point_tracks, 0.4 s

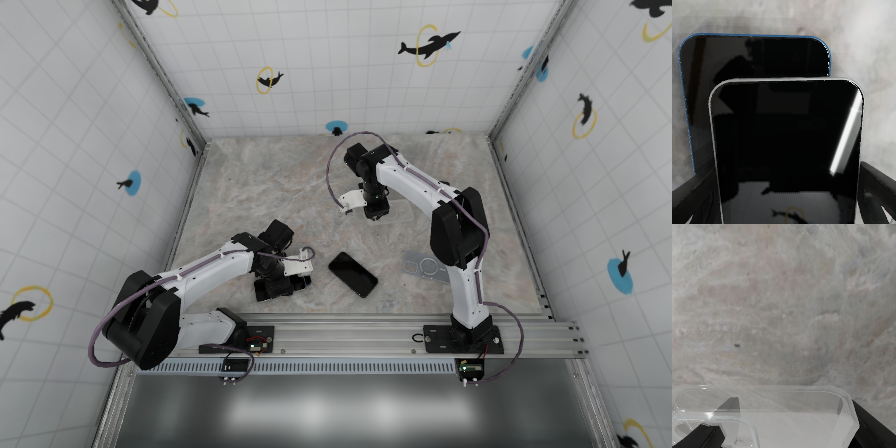R 113 -40 895, 9 42 90, -21 -88 43, 52. L -145 171 863, 21 49 85, 29 80 -53, 71. Camera 852, -4 -49 -87
0: (374.0, 190.1, 0.786)
1: (376.2, 221.1, 0.879)
2: (369.9, 201.0, 0.910)
10: (270.4, 267.3, 0.761)
11: (289.9, 296.2, 0.839)
12: (283.8, 268.4, 0.887)

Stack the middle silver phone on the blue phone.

0: (370.3, 202.7, 0.843)
1: (377.3, 228.7, 0.931)
2: (373.9, 221.2, 0.949)
10: (272.4, 267.6, 0.770)
11: (290.3, 293.5, 0.853)
12: (286.1, 270.5, 0.892)
